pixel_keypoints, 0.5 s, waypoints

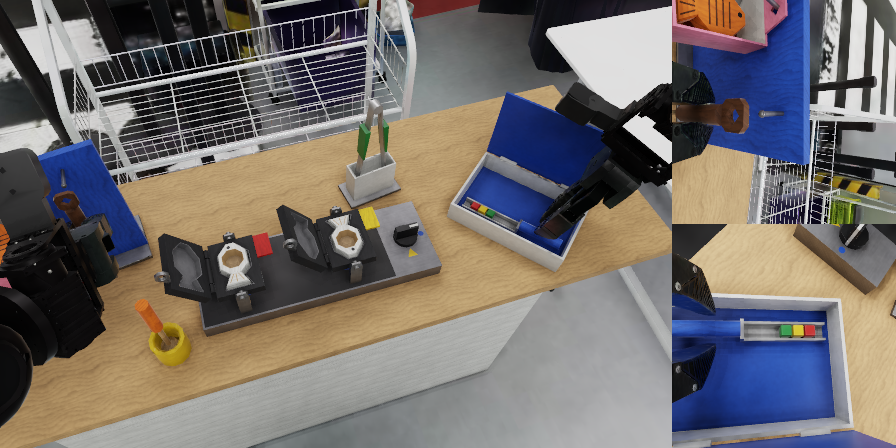R 331 1 830, -37 52 77, 55 -55 63, 30. L -322 1 668, -33 -27 91, 91 -34 23, 16. Camera 835, 0 -56 -83

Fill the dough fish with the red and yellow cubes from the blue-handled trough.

R758444515698519515706497511 L238546500258497497243506503
